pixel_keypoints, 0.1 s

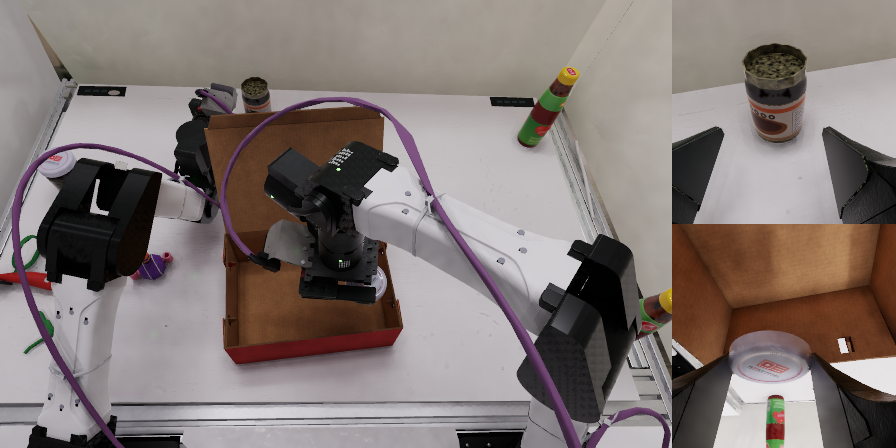R 40 85 626, -1 50 87, 9 -86 50, 62. L -190 -225 860, 25 -85 47, 97 23 -10, 86. Camera 702, 4 -51 -86

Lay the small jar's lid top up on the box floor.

R533542522526612535523574502 L388406502436349503385332504
